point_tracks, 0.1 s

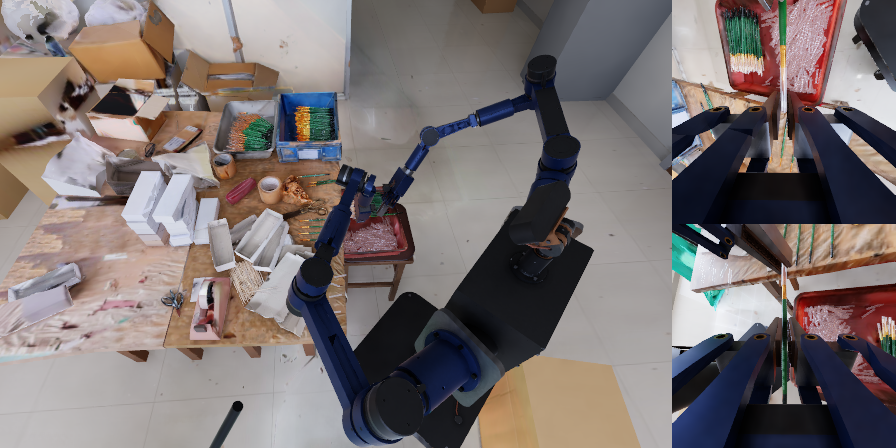R 174 -47 1264, -48 78 40, -14 -51 85, 5. L 85 -27 1251, -4 26 96, 13 96 -25, 6. Camera 1077, -1 -60 -80
0: (397.7, 186.3, 1.216)
1: (381.6, 213.5, 1.253)
2: (379.9, 210.3, 1.275)
10: (361.6, 207.3, 1.136)
11: (358.5, 220.3, 1.248)
12: (357.5, 213.8, 1.255)

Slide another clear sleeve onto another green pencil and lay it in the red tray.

0: (397.7, 186.3, 1.216)
1: (381.4, 213.3, 1.255)
2: (380.0, 210.5, 1.274)
10: (362.2, 207.0, 1.136)
11: (359.0, 219.8, 1.249)
12: (358.1, 213.9, 1.255)
